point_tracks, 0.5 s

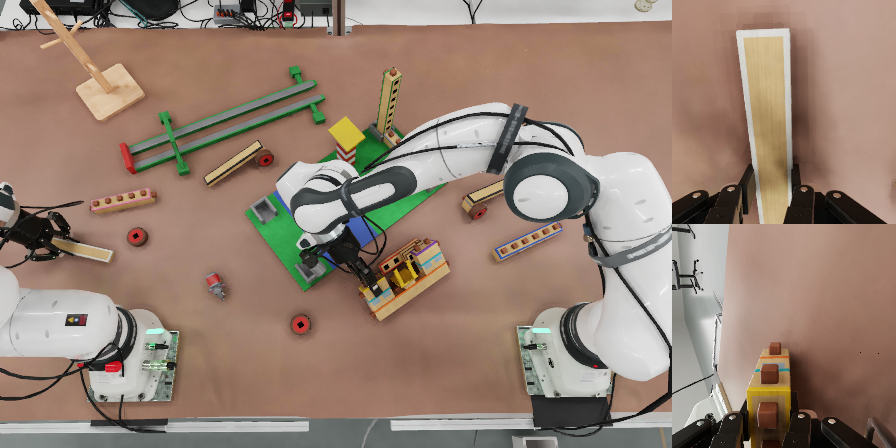R 93 159 985, 55 76 34, -32 -17 93, 32. L -709 62 1071, 26 40 88, 23 -91 34, 31. Camera 1036, -1 -35 -94
0: (347.1, 252.5, 0.944)
1: (378.2, 292.1, 0.961)
2: (369.5, 285.3, 1.009)
10: (28.2, 229.7, 0.966)
11: (74.8, 238.1, 1.080)
12: (66.0, 256.1, 1.062)

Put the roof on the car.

0: (347.6, 252.3, 0.944)
1: (376.3, 289.3, 0.976)
2: (372.8, 286.6, 0.994)
10: (27.5, 229.6, 0.965)
11: (71.5, 243.5, 1.074)
12: (68.1, 250.5, 1.067)
